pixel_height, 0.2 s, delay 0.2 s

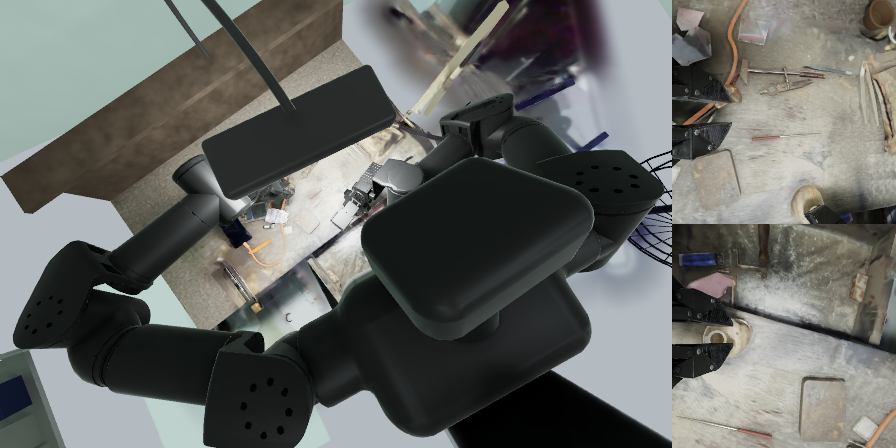R 53 794 120, -11 99 -13, -78 -1 62, 20. L -156 742 179, 26 95 19, 57 0 -82, 24. Camera 854, 0 100 8, 100 0 0

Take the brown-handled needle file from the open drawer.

R350209060500500500480 L287188118501500498501
